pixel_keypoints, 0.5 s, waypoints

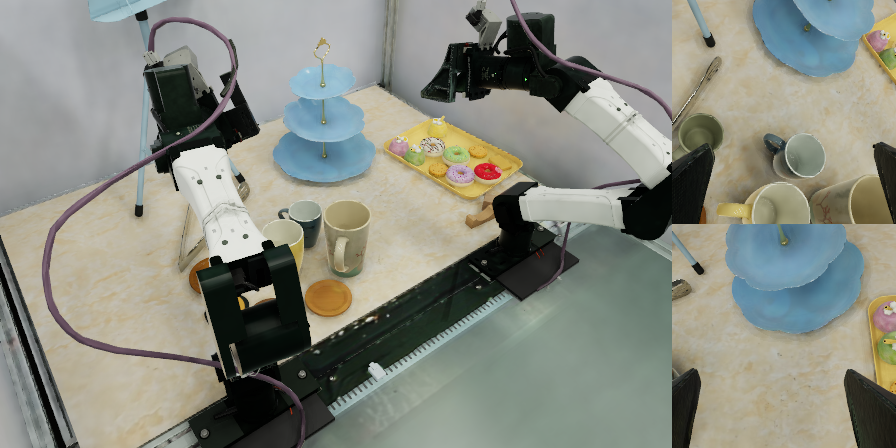R 203 -267 1048, -71 -25 66, 71 -26 66, 80. L -181 -156 896, 8 -42 91, 91 -33 -23, 89. Camera 797, 0 -75 -66

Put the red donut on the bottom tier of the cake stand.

R697353629636378634656354619
